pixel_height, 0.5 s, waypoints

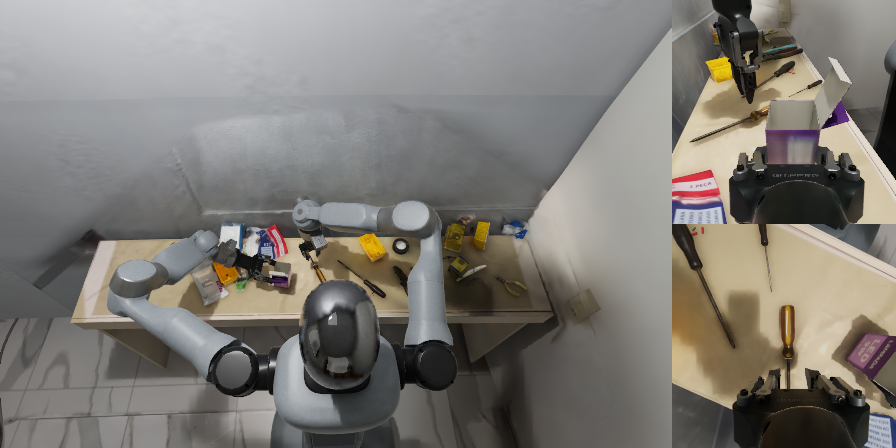R -63 1252 662, 0 100 2, -89 1 -45, 32. L -181 1270 599, 84 53 -10, -12 0 -99, 58. Camera 1324, 2 84 55, 100 -2 0

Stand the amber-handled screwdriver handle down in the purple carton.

R307247042516499509496 L281275053500500500490
